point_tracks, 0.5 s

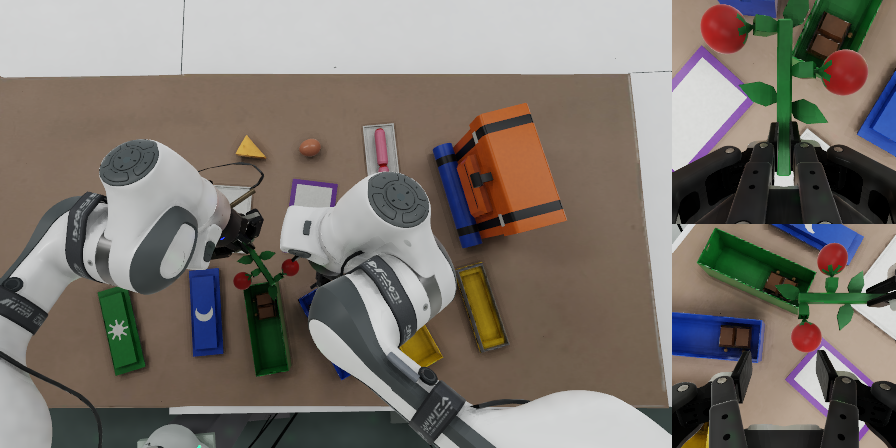R -55 87 682, -36 35 86, -57 -82 9, 58. L -179 44 733, 16 33 93, -82 57 -6, 11. Camera 870, -1 -12 -99
0: (328.9, 252.5, 0.578)
1: (318.5, 288.1, 0.678)
2: (295.1, 253.5, 0.686)
10: (219.5, 226.2, 0.622)
11: (240.4, 250.3, 0.732)
12: (253.4, 241.3, 0.734)

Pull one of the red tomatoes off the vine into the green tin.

0: (316.4, 246.0, 0.589)
1: (309.0, 281.9, 0.690)
2: (286.2, 247.7, 0.698)
10: (219.5, 228.8, 0.621)
11: (242.1, 250.6, 0.732)
12: (250.5, 244.9, 0.734)
